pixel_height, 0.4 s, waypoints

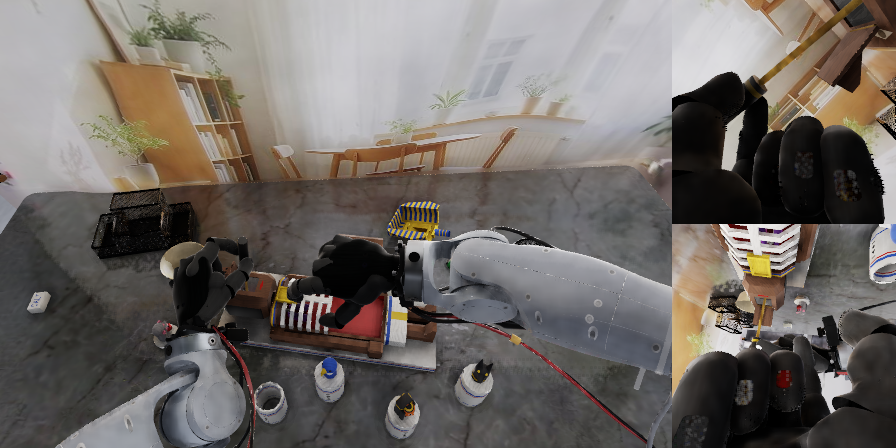R -42 531 302, -52 79 -31, 75 26 -61, 37, tips -20 -127 217, -5 -166 203, -6 -114 116, 1 -118 100, 4 -112 83. L -161 521 397, 74 -1 67, -67 -9 74, 12, tips -6 158 190, 0 165 181, -14 134 98, -5 130 90, 3 129 80. Camera 711, -1 75 66, 100 2 0

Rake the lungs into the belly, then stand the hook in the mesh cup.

R313307180499500499503t501499500i500501500m500500500l500500500 L242251196500500500488t500500500i500500500m500500500
